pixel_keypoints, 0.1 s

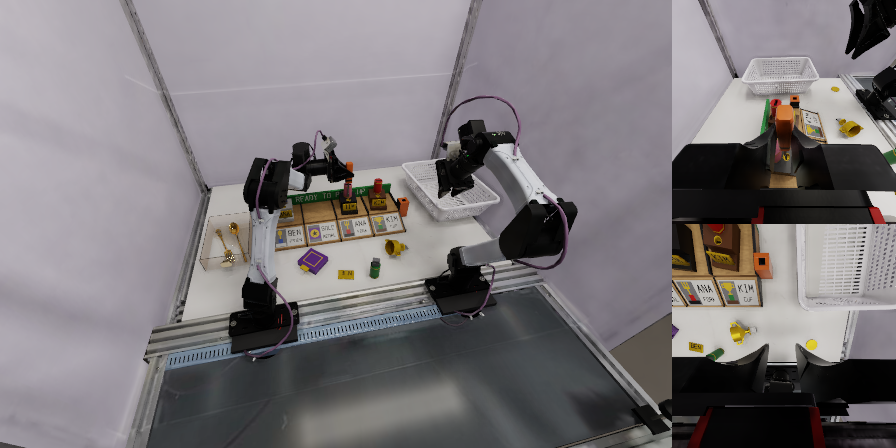R 363 -103 891, -11 23 97, 98 -14 14, 44. L 53 -194 1017, 98 -15 12, 19 65 -73, 20. Camera 756, 0 -74 -68

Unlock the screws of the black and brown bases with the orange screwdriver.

R631431500600455499620451501 L483429506515427506514422491
